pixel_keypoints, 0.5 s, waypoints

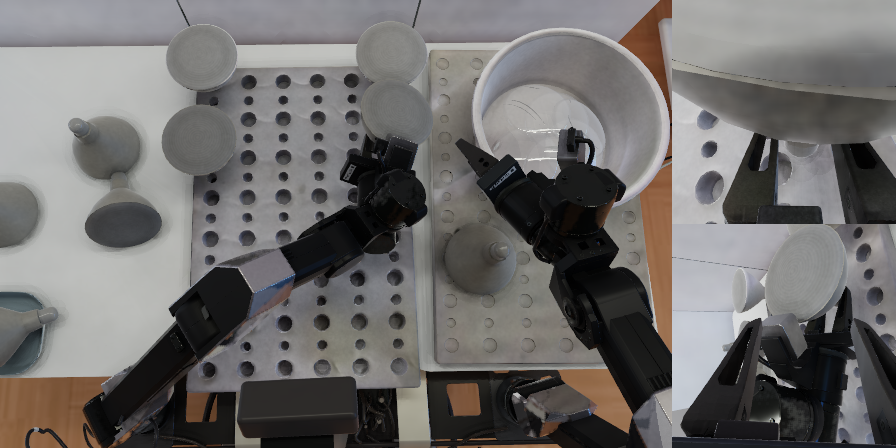R 178 -89 672, -47 -65 59, 51 34 79, 56. L 69 -135 828, 7 -83 55, 95 22 22, 31. Camera 868, 1 -20 -98

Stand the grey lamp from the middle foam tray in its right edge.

R697486500624378497643419502 L552484534559391513548385519
